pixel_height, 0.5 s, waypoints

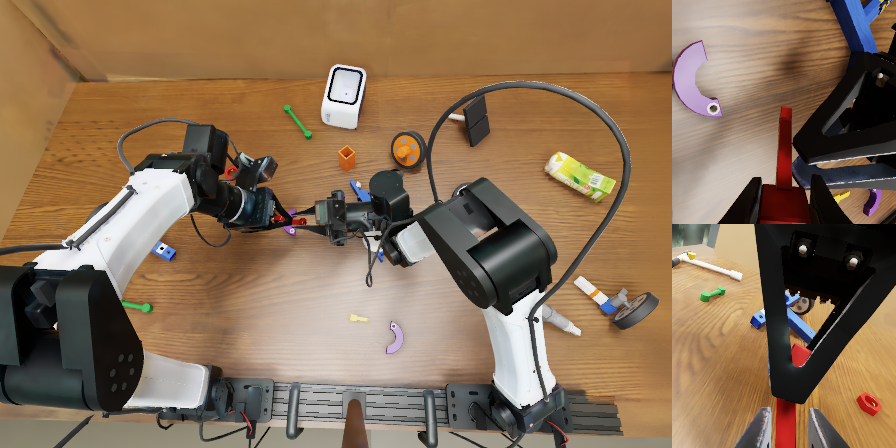R -104 643 275, -100 8 -1, -4 -39 92, 20. L -134 629 270, 54 83 9, 83 -53 -17, 21. Camera 748, -4 92 38, 100 5 0

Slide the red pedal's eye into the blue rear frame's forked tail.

R302223111498500500499 L281221120500500500480
